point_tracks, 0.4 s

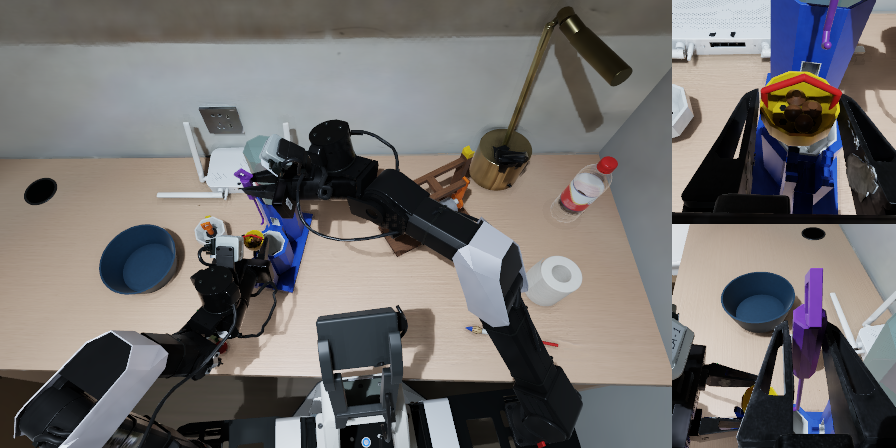R -141 -66 658, -95 -1 32, 16 -88 44, 15. L -157 33 766, 13 -70 71, 99 5 -13, 39. Camera 851, -5 -46 -88
0: (318.3, 182.2, 0.619)
1: (247.5, 192.9, 0.650)
2: (253.0, 174.9, 0.666)
10: (234.9, 292.7, 0.681)
11: (268.9, 242.3, 0.763)
12: (239.3, 240.6, 0.770)

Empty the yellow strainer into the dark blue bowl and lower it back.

0: (318.3, 182.2, 0.619)
1: (248.7, 188.9, 0.653)
2: (251.8, 178.8, 0.662)
10: (202.4, 295.3, 0.685)
11: (216.1, 241.1, 0.769)
12: (192.4, 249.1, 0.771)
